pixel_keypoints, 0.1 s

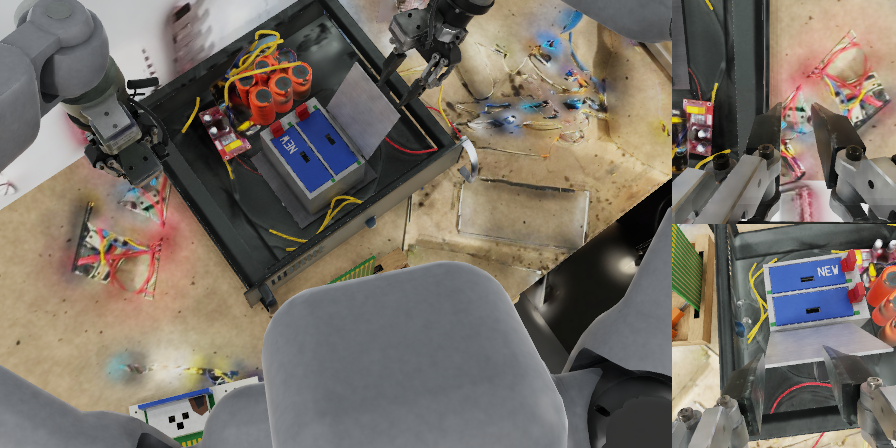R 80 -185 1162, -45 55 70, -59 -78 23, 42. L -256 -61 1131, 10 41 90, -81 56 -17, 20. Camera 1293, 0 -28 -96

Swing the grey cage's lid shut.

R602195521571312520543260520 L282365500
